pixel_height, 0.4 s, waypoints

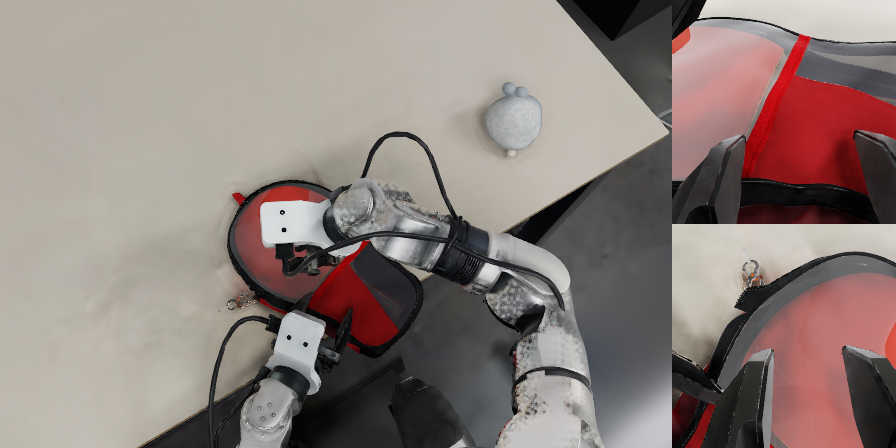R -59 768 237, -62 79 -6, -11 -1 99, 30. L -8 809 182, 39 37 84, 91 -5 -40, 50. Camera 844, 0 94 34, 100 0 0

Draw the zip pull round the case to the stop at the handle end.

R245296047498489491499 L332311026496502501501
